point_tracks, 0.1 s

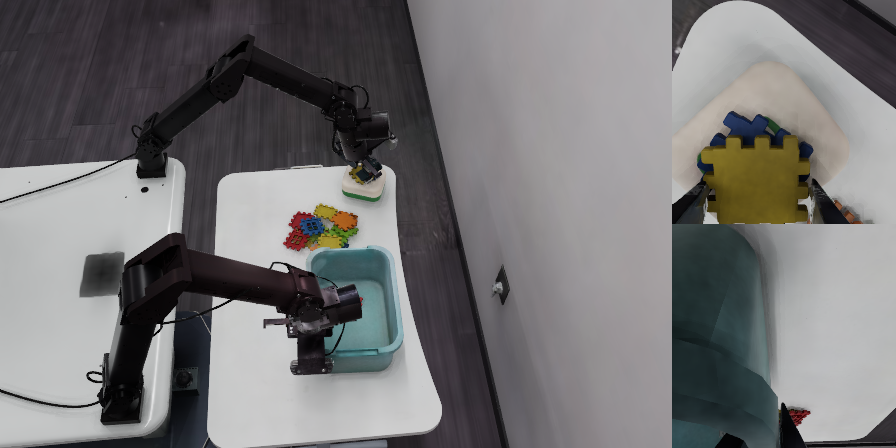R -51 198 1211, -3 26 96, -100 3 -4, 14. L 63 -127 1508, 20 49 85, 55 67 -51, 55. Camera 1184, 0 -62 -79
0: (309.3, 316.8, 1.095)
1: (318.7, 323.5, 1.212)
2: (301.7, 324.2, 1.210)
10: (353.2, 143.4, 1.407)
11: (370.3, 182.0, 1.489)
12: (353.2, 163.2, 1.528)

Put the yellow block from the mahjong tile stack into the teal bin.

0: (309.3, 317.5, 1.096)
1: (317.7, 324.6, 1.212)
2: (302.6, 325.1, 1.211)
10: (352.4, 143.7, 1.408)
11: (368.5, 181.3, 1.493)
12: (353.3, 164.4, 1.527)
